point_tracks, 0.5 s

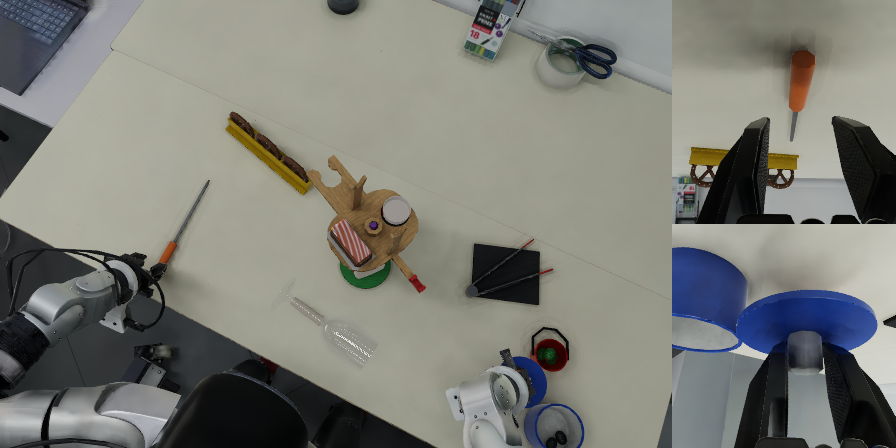R 287 238 830, 57 9 82, -30 -91 30, 19. L -310 65 918, 21 -24 95, -93 -36 12, 34. Camera 940, 0 -32 -95
0: (499.4, 394.7, 0.732)
1: (530.5, 394.2, 0.824)
2: (520.1, 368.7, 0.836)
10: (107.5, 287.8, 0.804)
11: (136.6, 257.0, 0.921)
12: (165.5, 268.9, 0.915)

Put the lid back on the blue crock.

0: (530.5, 419.6, 0.704)
1: (556.3, 419.3, 0.796)
2: (552.4, 405.0, 0.803)
10: (107.5, 287.8, 0.804)
11: (136.8, 257.0, 0.921)
12: (165.5, 268.9, 0.915)
